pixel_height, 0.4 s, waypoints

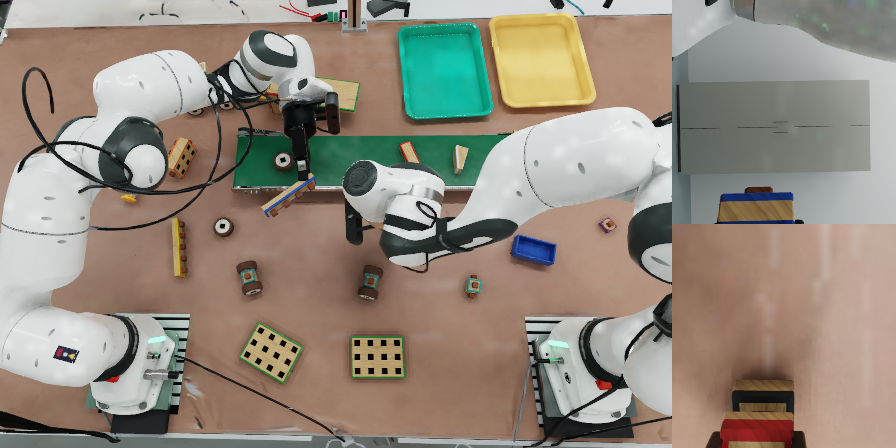R 126 975 299, 30 95 1, -4 1 100, 31. L -100 773 357, 10 -1 -100, 0 -100 1, 31. Camera 1024, -4 95 31, 100 4 0

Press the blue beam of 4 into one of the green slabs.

R401233040500500500469 L304179251500500500469
